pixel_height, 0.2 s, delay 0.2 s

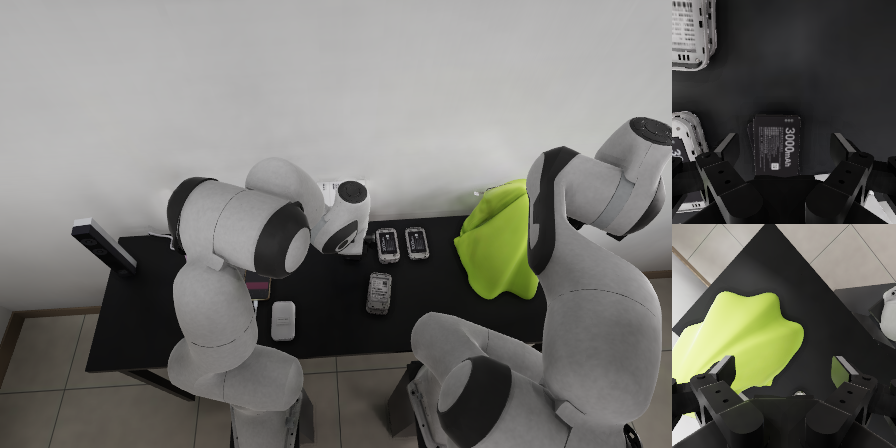R 470 778 438, 2 100 2, -65 3 -76, 85. L 18 1082 566, -1 100 6, -100 -2 6, 80. Camera 1129, -2 85 52, 100 2 0

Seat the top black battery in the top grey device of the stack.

R558235351500500500500 L352250027501503498500
